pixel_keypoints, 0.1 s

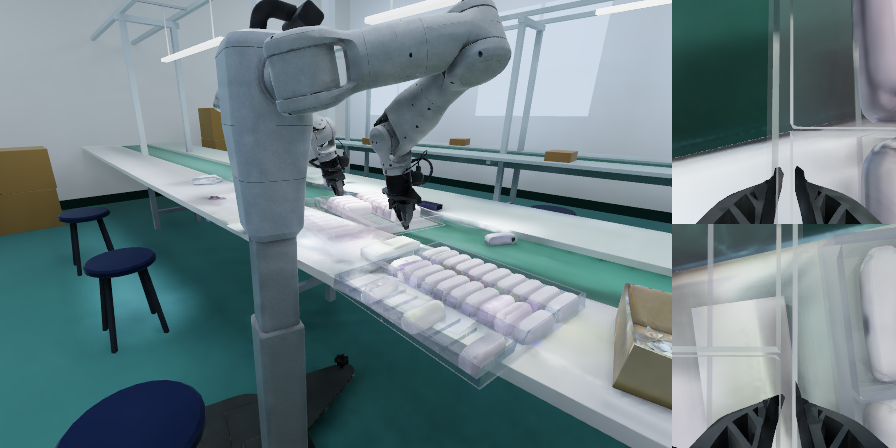R 198 4 975, 20 89 41, 48 28 -83, 12. L 17 -98 1286, 29 85 45, 50 26 -82, 12. Camera 395, 0 -95 -31

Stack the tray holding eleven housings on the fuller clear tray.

R581451434583511434588515443 L504423449515469455511467448
